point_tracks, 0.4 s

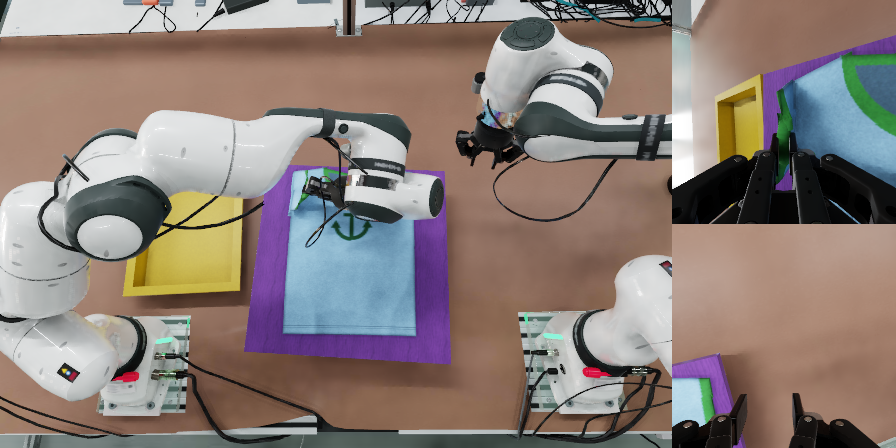R 332 -139 904, 16 36 92, 95 21 -25, 43. L -64 -81 957, -69 -11 72, 67 28 68, 12. Camera 1043, -3 -32 -95
0: (494.1, 131.9, 0.793)
1: (469.1, 159.9, 0.911)
2: (497.9, 164.6, 0.896)
10: (344.2, 192.7, 0.870)
11: (313.7, 192.4, 0.967)
12: (304.1, 188.0, 0.946)

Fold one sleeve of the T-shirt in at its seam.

0: (494.0, 131.9, 0.793)
1: (469.3, 160.0, 0.911)
2: (497.8, 164.5, 0.896)
10: (343.3, 193.5, 0.871)
11: (311.2, 192.2, 0.964)
12: (305.1, 189.3, 0.950)
